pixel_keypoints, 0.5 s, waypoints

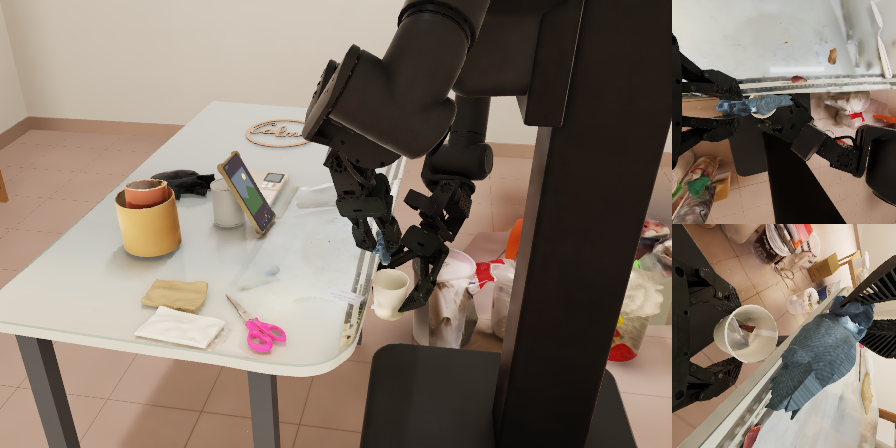R 100 159 1294, -55 82 -14, -69 -36 63, 63. L 84 47 1183, 28 67 69, 94 -2 -35, 17. Camera 678, 0 -87 -49

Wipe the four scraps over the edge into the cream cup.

R585533521567619524539596518 L502429540523499540514499535
